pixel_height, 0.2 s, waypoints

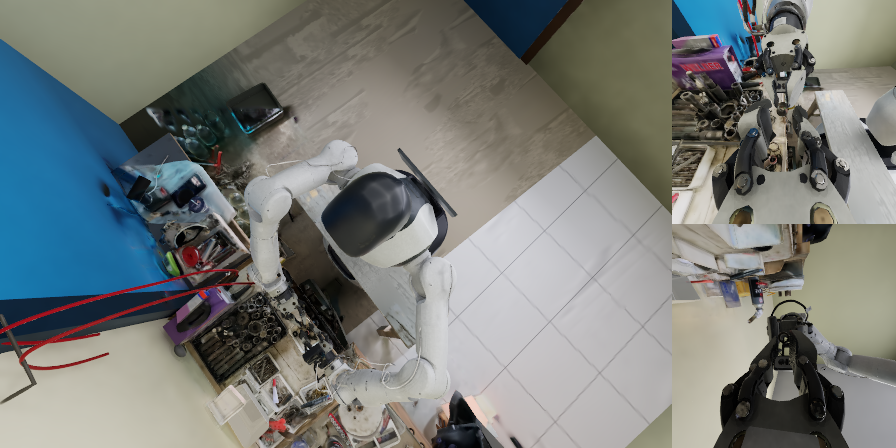R -122 1269 -150, 51 34 -79, 85 -6 53, 14. L -107 1271 -169, -61 18 77, 78 0 62, 25. Camera 1453, 0 99 17, 100 0 0

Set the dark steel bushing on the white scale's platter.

R302323184501500501512 L307329182500500500475
